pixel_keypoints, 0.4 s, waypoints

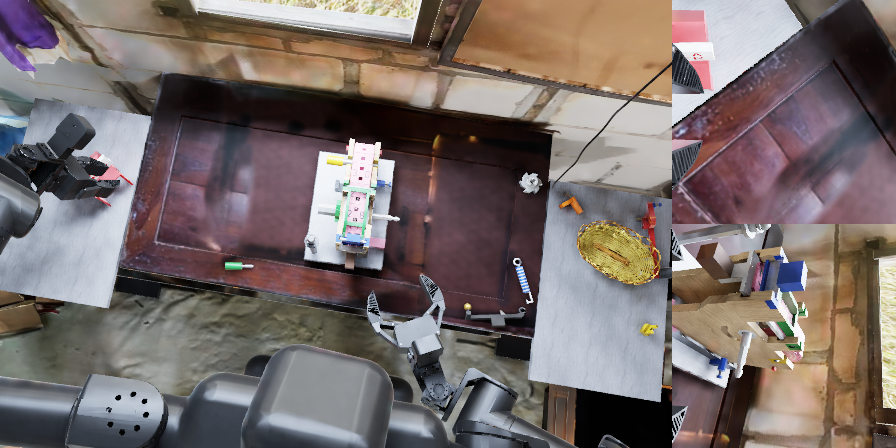R 113 107 1215, -31 -86 40, 95 -31 7, 94. L -458 -92 1240, 31 -2 95, 65 73 -20, 35. Camera 1376, 0 -19 -98

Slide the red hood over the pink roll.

R579666500531594500584568500 L207412507255433512236407509
